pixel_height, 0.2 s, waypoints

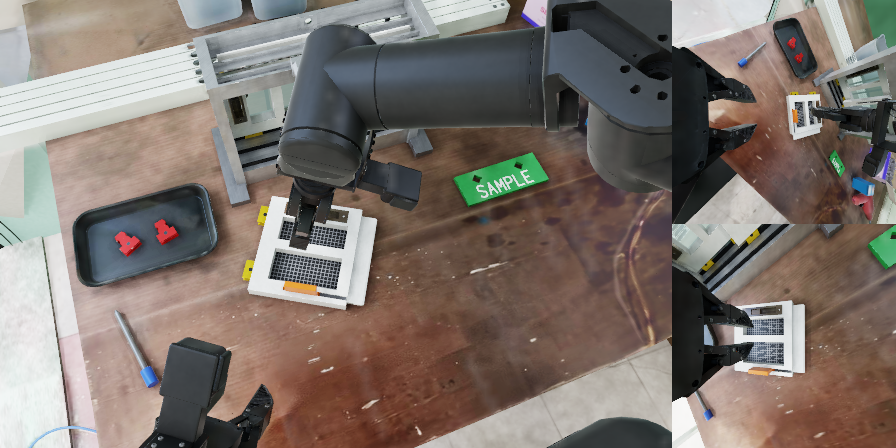R -52 718 345, -17 98 3, -18 0 -98, 32. L -112 649 106, 15 82 55, 96 0 -26, 43. Camera 783, 0 89 45, 100 0 0

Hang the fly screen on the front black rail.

R297242037500500500499 L228390126507488501492
